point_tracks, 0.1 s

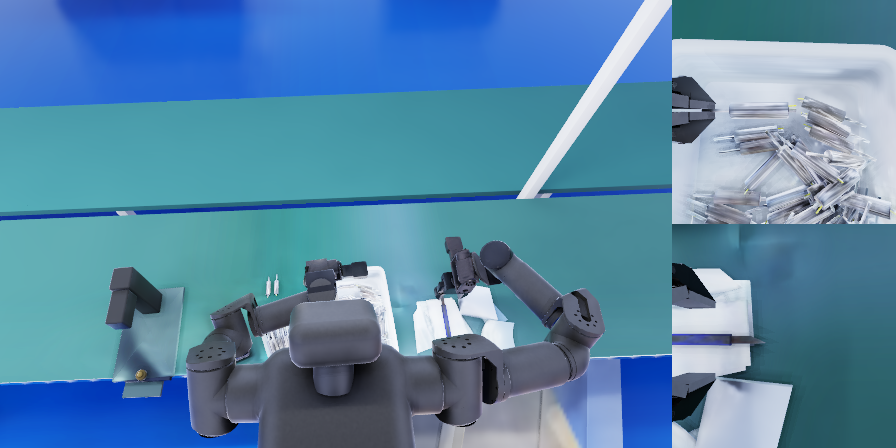R 363 228 1256, 1 52 85, 100 -4 1, 58. L -20 213 1303, 8 41 91, 13 90 -42, 3. Camera 1290, -2 -52 -85
0: (458.4, 280.0, 1.153)
1: (436.8, 295.4, 1.255)
2: (461.0, 294.4, 1.256)
10: (326.5, 277.8, 1.194)
11: (330.4, 291.3, 1.298)
12: (329.6, 284.7, 1.307)

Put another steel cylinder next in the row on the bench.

0: (458.4, 280.0, 1.153)
1: (436.8, 295.4, 1.255)
2: (461.1, 294.4, 1.256)
10: (317.7, 272.1, 1.167)
11: (322.9, 284.2, 1.274)
12: (323.9, 278.2, 1.281)
